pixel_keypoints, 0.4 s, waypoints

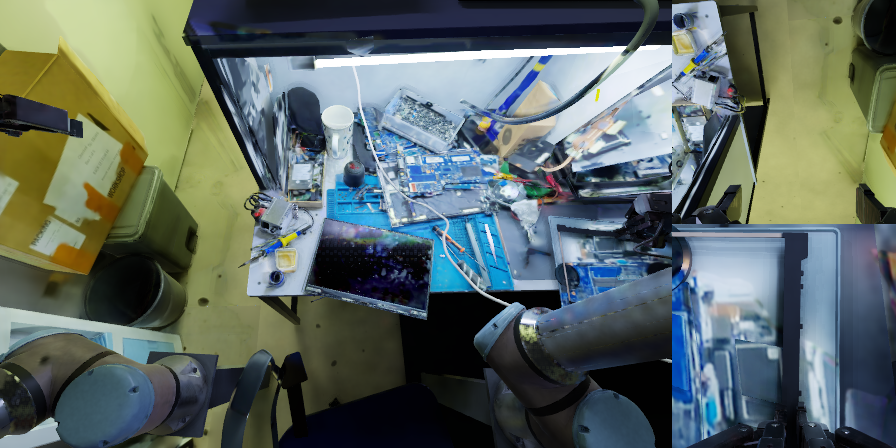R 744 24 753, 5 38 92, 14 -92 37, 10. L -415 -138 422, 5 -7 100, -100 -5 5, 88. Camera 748, -2 -43 -90

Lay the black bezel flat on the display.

R847473448799511459796499454
